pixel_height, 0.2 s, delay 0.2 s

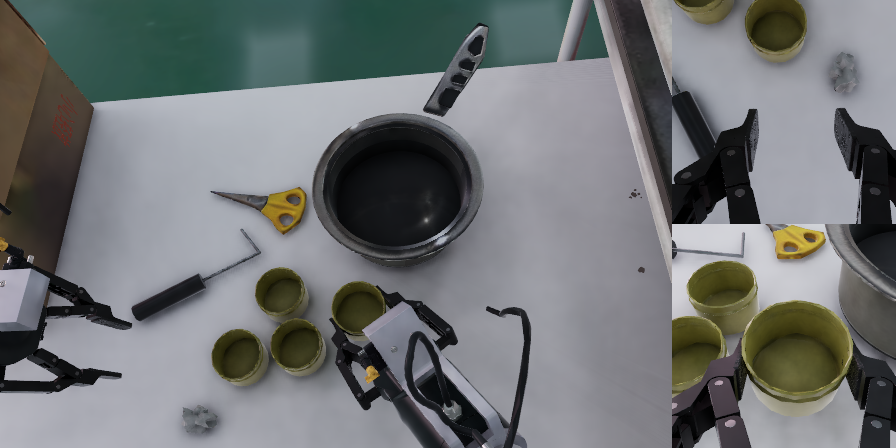R -73 642 219, -50 45 74, 83 0 56, 61. L -333 574 163, 51 86 0, -3 2 -100, 50. Camera 701, -14 88 46, 99 15 0

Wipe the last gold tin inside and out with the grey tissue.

R361307027496502497489 L115351125500500500500
